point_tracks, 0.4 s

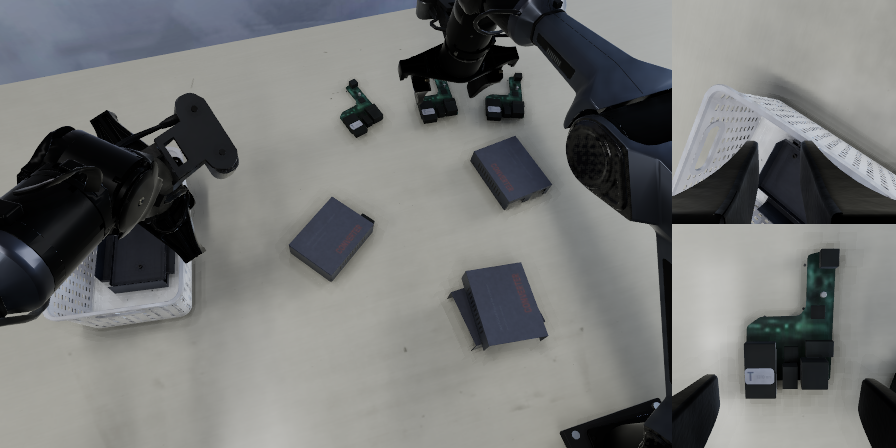R 166 -202 744, -2 29 96, 99 -14 7, 76. L -186 -39 553, -5 -5 100, 54 84 7, 22. Camera 620, 0 -47 -88
0: (468.1, 39.1, 0.629)
1: (414.9, 94.1, 0.741)
2: (476.4, 86.7, 0.747)
10: (132.3, 185.8, 0.434)
11: (181.3, 204.6, 0.555)
12: (160.6, 173.3, 0.552)

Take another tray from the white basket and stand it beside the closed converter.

0: (465.3, 42.4, 0.634)
1: (412.6, 97.3, 0.745)
2: (473.6, 90.0, 0.752)
10: (79.5, 130.8, 0.480)
11: (126.4, 198.3, 0.585)
12: (125.6, 166.7, 0.599)
